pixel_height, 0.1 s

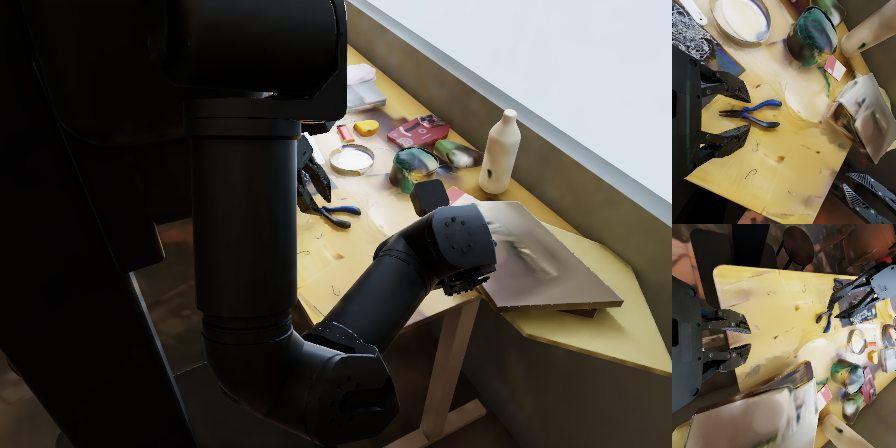R 140 733 629, -15 87 48, 96 0 29, 21. L -29 767 888, 46 87 -18, -36 0 -93, 45. Camera 783, 0 68 74, 100 0 0

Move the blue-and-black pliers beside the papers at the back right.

R414287050500500500499 L324209013500500500499
